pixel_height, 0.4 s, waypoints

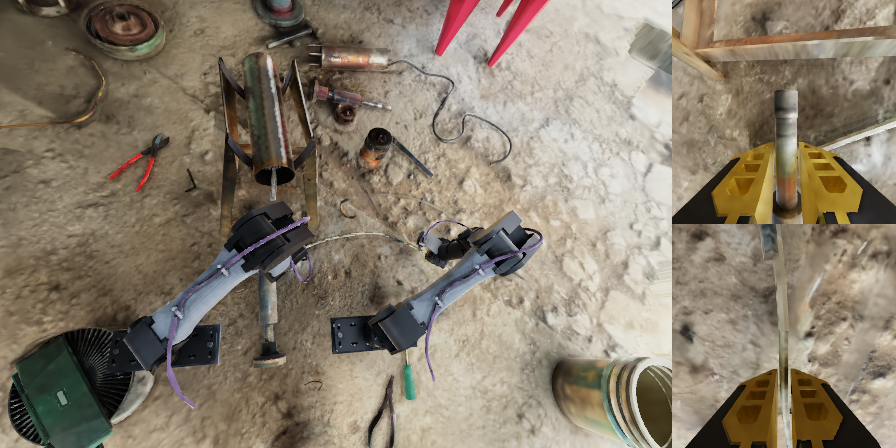R 533 957 269, -13 98 15, 51 -7 86, 8. L -60 954 236, -23 87 44, 97 19 13, 19. Camera 1025, 17 92 35, 98 -18 0

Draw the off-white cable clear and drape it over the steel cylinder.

R445258063494510507492 L268248090510498499481
